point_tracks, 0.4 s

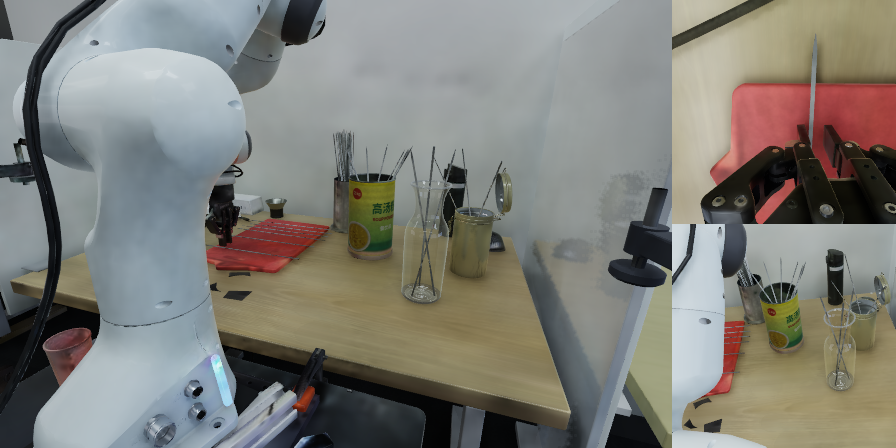R -314 46 991, 0 95 31, 34 -29 89, 20. Camera 386, 0 -95 -31
0: (220.7, 198.8, 0.954)
1: (220.6, 242.5, 0.973)
2: (229.5, 237.8, 1.009)

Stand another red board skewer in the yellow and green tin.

0: (221.0, 201.2, 0.955)
1: (220.9, 244.7, 0.974)
2: (229.7, 240.0, 1.009)
